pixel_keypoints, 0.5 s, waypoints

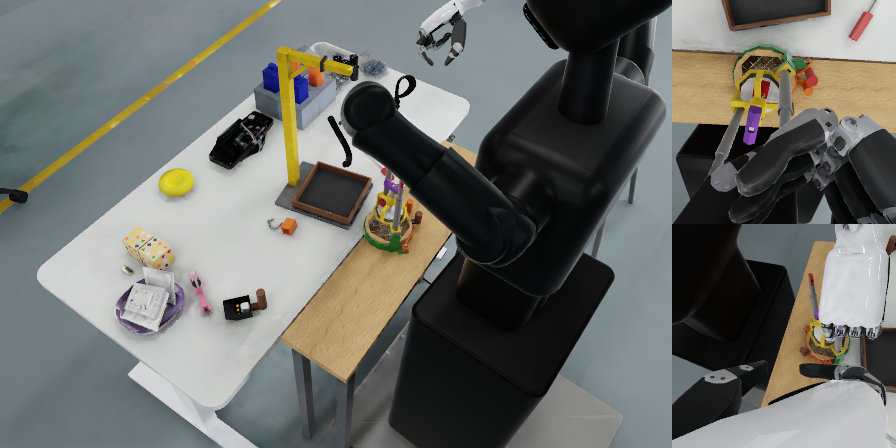R 224 -348 1223, -6 99 10, -93 -9 35, 25, tips -15 121 192, -16 173 200, -26 128 150, -48 134 143, -69 139 137. L 130 -165 1300, 20 71 67, 52 -66 54, 10, tips 57 140 189, 60 173 199, 60 135 146, 80 139 136, 101 145 128. Camera 1143, 0 -62 -78

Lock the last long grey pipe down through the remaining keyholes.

R606176500614261499591261501t500500500i500500500 L549326501558389497553397502t500500500i500500500
